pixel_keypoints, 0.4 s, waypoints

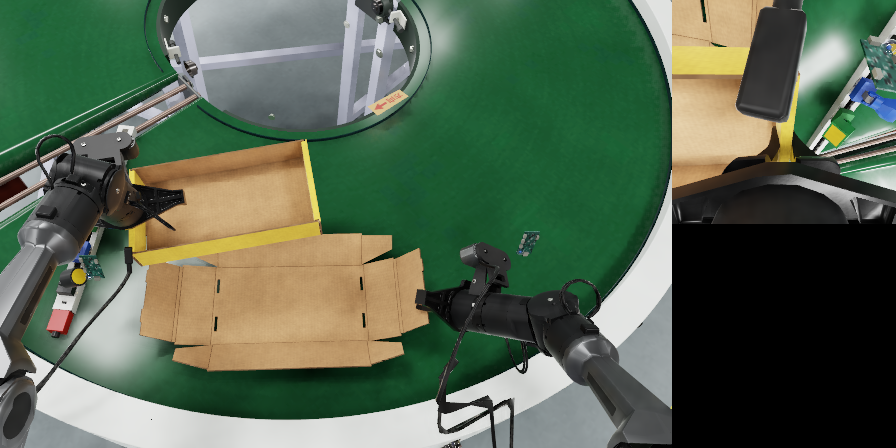R 136 123 829, -61 1 79, -76 -29 -58, 2. L -302 -13 812, -12 14 98, -98 17 -14, 8. Camera 850, 5 -48 -88

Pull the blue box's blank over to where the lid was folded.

R652651501597644509576634489 L296417547302455536315447537
